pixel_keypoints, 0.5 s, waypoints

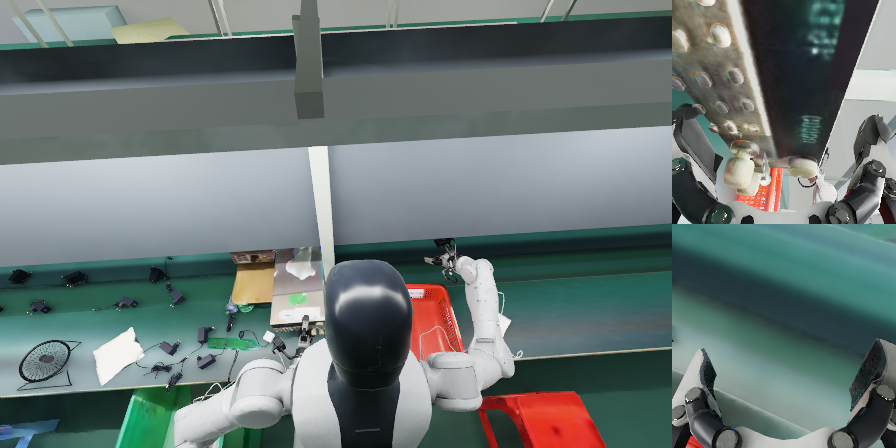R 474 143 1272, -34 -19 92, 90 -34 26, 120. L -117 404 1095, 7 -71 70, -1 -70 -71, 116. Camera 1258, -3 -62 -79

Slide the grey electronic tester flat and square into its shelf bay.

L466687501469631503472651496
